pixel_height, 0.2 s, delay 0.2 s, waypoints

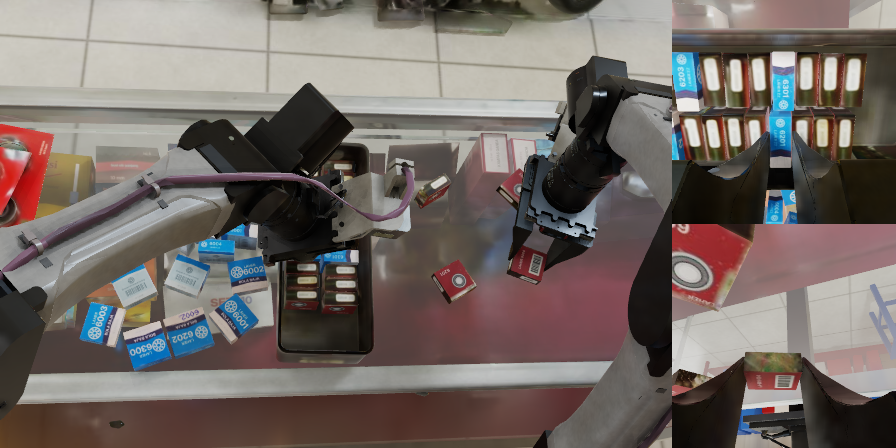R 349 835 311, -4 99 -12, 95 0 -30, 39. L 72 792 288, 54 84 0, 2 -2 -100, 15. Camera 853, 12 92 37, 99 -13 0

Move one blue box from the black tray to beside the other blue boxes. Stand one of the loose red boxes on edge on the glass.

R557238079526500491461 L321229116498500503485
